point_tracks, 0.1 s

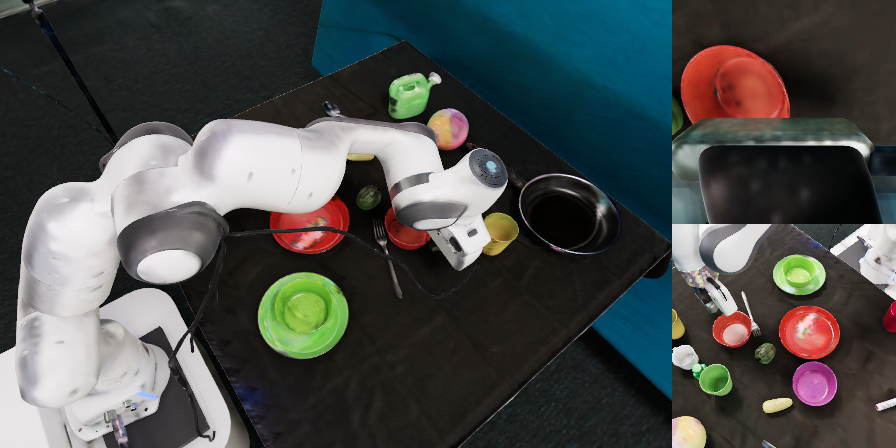R 196 23 897, -12 40 91, 53 80 -28, 41. Camera 860, 0 -54 -84
0: (448.4, 210.9, 0.788)
1: (419.5, 223.5, 0.905)
2: (436.3, 246.5, 0.888)

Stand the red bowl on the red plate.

0: (455.2, 211.5, 0.788)
1: (424.2, 221.2, 0.906)
2: (441.6, 244.5, 0.892)
